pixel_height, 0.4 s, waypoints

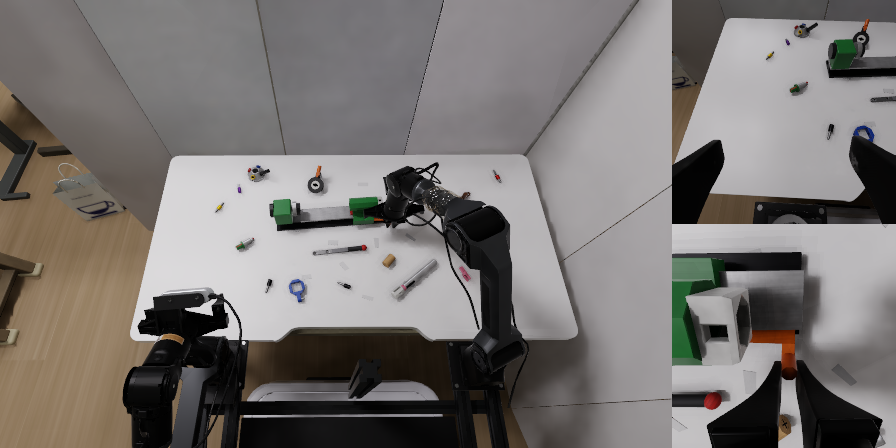R 159 971 502, 0 100 0, 100 0 9, 11. L -288 767 215, -4 64 77, 100 -2 7, 100. Camera 1012, 0 89 46, 100 0 0

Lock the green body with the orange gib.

R386224042500500500498 L195301245
